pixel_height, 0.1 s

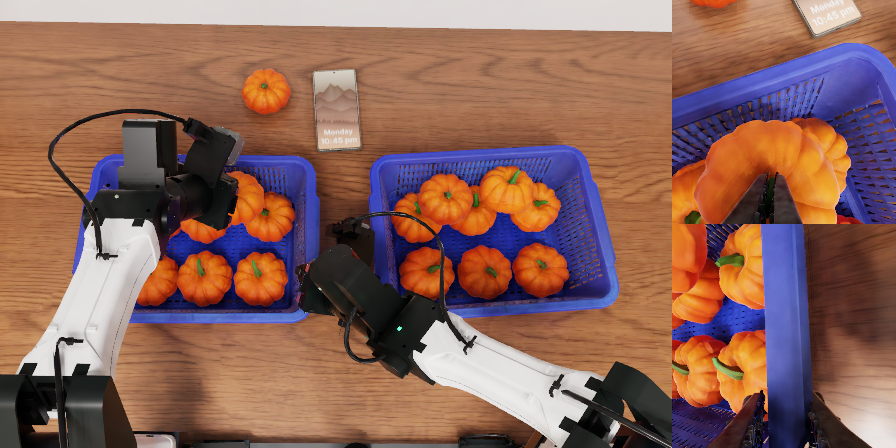R -29 803 221, -50 71 50, 82 57 0, 17. L -146 758 338, 36 79 50, 89 -14 -43, 5. Camera 896, 1 94 35, 100 -1 0

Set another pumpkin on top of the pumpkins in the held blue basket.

R310273093500500500483 L223184141502498500495
